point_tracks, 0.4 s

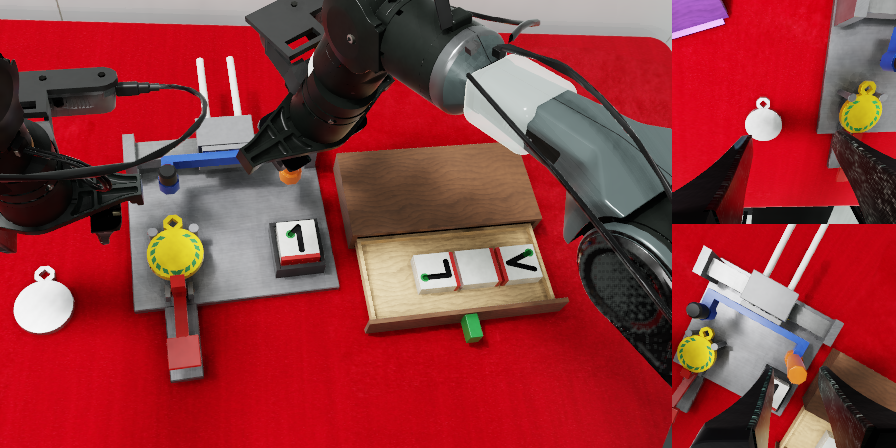R -38 -78 694, -30 26 92, 76 -52 40, 42. L -250 8 635, -14 41 90, 97 -10 20, 74. Camera 690, 13 -48 -87
0: (334.6, 92.0, 0.584)
1: (272.4, 159.9, 0.682)
2: (321.8, 129.8, 0.707)
10: (21.6, 168.3, 0.527)
11: (110.8, 227.2, 0.645)
12: (0.6, 238.4, 0.626)

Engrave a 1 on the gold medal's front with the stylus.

0: (327.4, 101.8, 0.602)
1: (268.0, 166.6, 0.700)
2: (316.4, 136.9, 0.724)
10: (21.5, 168.1, 0.527)
11: (110.9, 227.0, 0.645)
12: (0.4, 238.2, 0.626)
